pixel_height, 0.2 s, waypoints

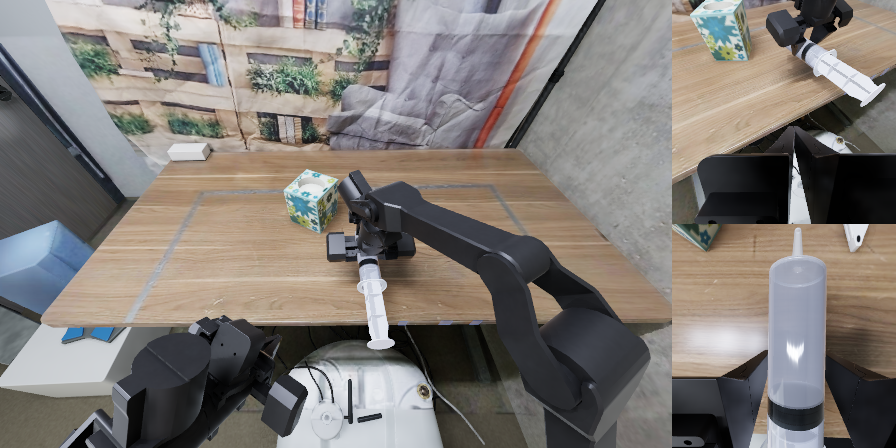R 66 486 343, -1 95 30, 100 0 5, 43. L -104 414 126, 39 60 70, 87 1 -49, 0. Camera 554, -1 73 68, 100 1 0

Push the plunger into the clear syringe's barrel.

R362257063499530501457 L287352117501506499500
